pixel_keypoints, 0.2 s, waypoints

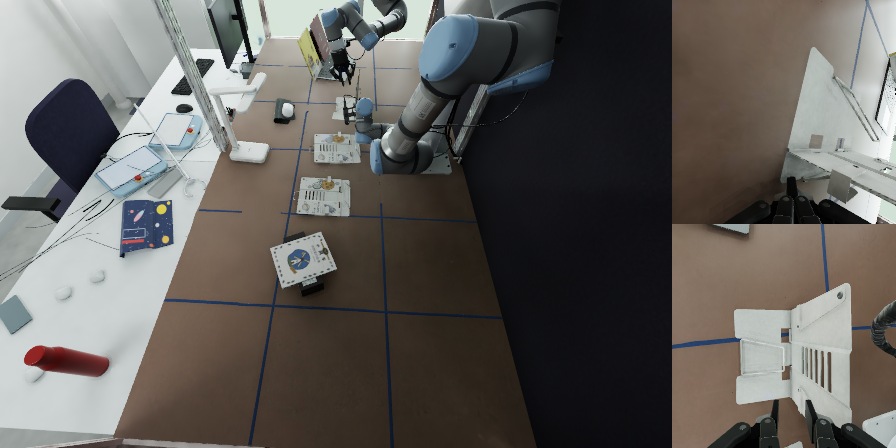R 54 -732 1474, 27 56 78, 95 -2 -32, 32. L 140 -581 1565, 3 -20 98, -14 -97 -19, 0. Camera 1008, 0 -55 -84

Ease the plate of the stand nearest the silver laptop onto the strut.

R509243466511281469520279469 L526338501525343502525346500
